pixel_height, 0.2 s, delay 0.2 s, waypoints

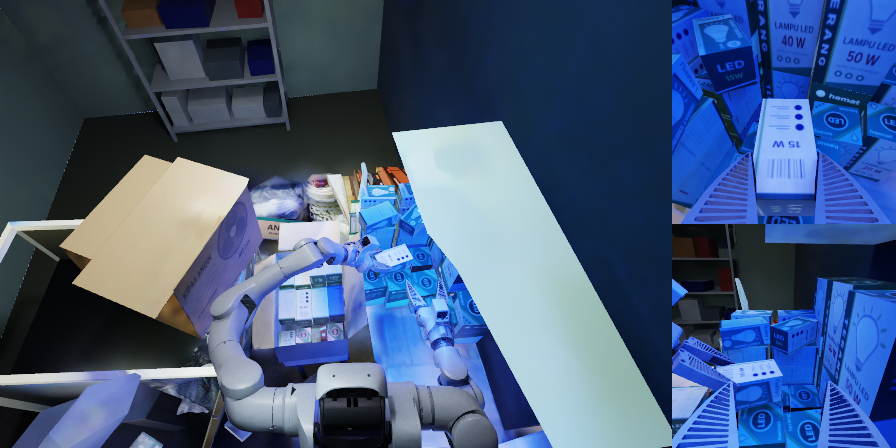R 268 1147 505, -5 34 94, 100 0 5, 98. L 151 1228 638, 66 70 27, 39 -1 -92, 70. Camera 1524, -2 84 55, 100 3 0

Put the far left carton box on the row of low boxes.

R424283378500500500501 L392253274501499499494
